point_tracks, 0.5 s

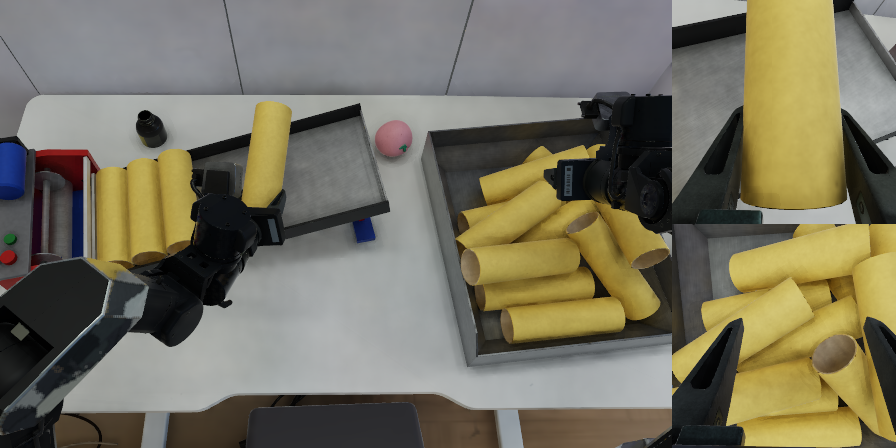R 331 -71 770, 0 -20 98, 100 -5 -1, 75. L -105 -39 804, 24 -58 78, 96 4 -27, 54. Camera 863, 1 -47 -88
0: (621.3, 183.2, 0.652)
1: (543.2, 174.0, 0.771)
2: (613.0, 170.5, 0.769)
10: (229.4, 247.8, 0.710)
11: (286.7, 197.2, 0.794)
12: (238.5, 195.6, 0.814)

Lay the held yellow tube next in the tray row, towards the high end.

0: (653.5, 171.4, 0.667)
1: (576.1, 179.6, 0.790)
2: (646.7, 169.6, 0.783)
10: (209.4, 237.0, 0.713)
11: (251.8, 192.7, 0.813)
12: (210.7, 195.9, 0.820)
